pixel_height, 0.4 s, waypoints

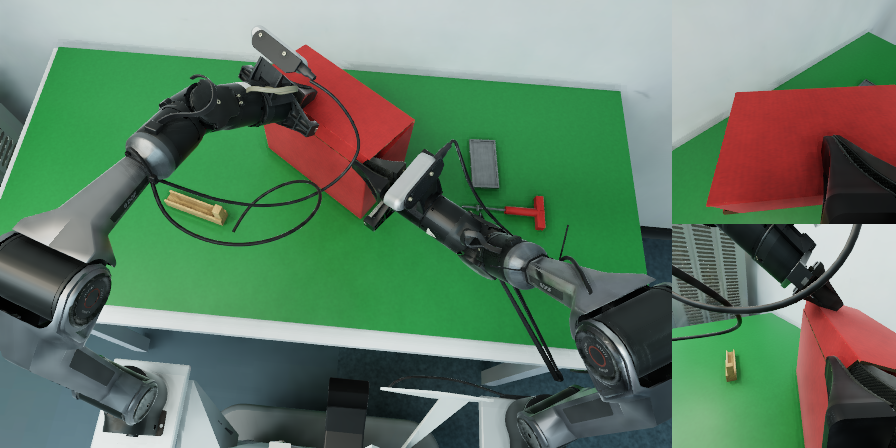R 45 666 367, -76 8 65, 64 -9 76, 8. L -39 642 477, 57 59 57, 70 0 -71, 0. Camera 861, 0 93 38, 100 0 0

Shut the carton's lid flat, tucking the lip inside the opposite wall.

R364164195496501503495 L309107191498501502500
